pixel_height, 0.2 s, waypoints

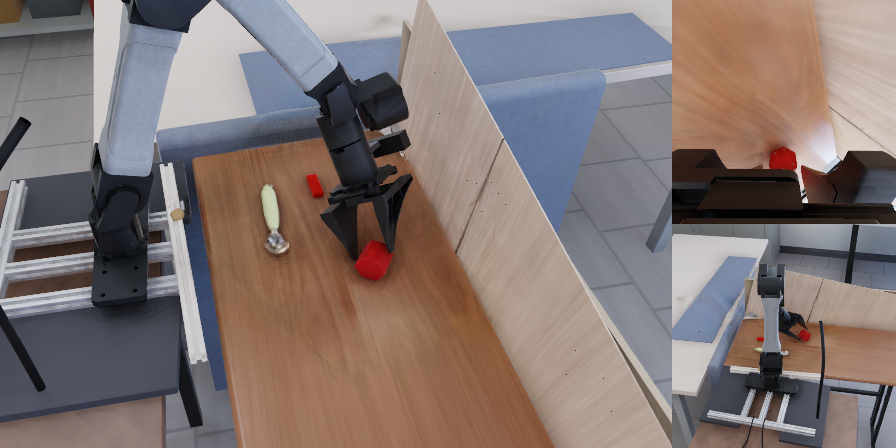R 47 672 647, 37 82 -44, 82 -51 -27, 58. Camera 705, 0 70 72, 100 0 0

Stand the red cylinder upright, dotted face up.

R369249031500500501501
